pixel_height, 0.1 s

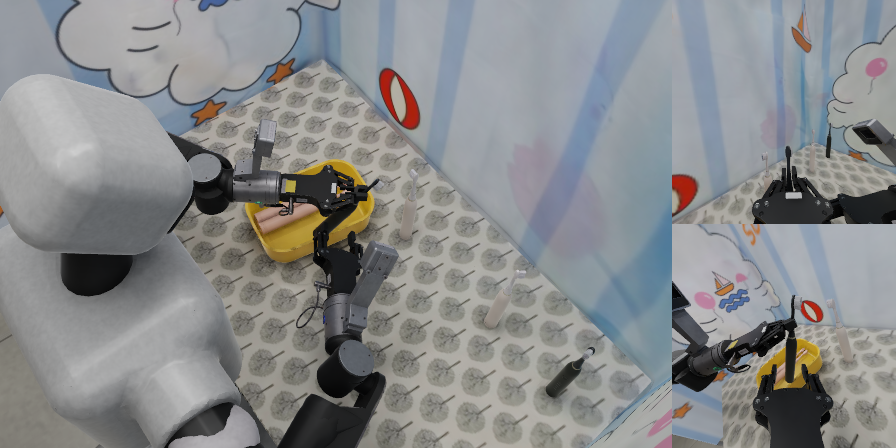R 4 951 562, -5 18 98, 87 50 -5, 46. L 43 890 610, 100 4 -5, -5 0 -100, 10. Camera 1118, 0 85 52, 100 0 0

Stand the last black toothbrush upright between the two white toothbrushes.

R338233165500500500501 L361193228500500500490
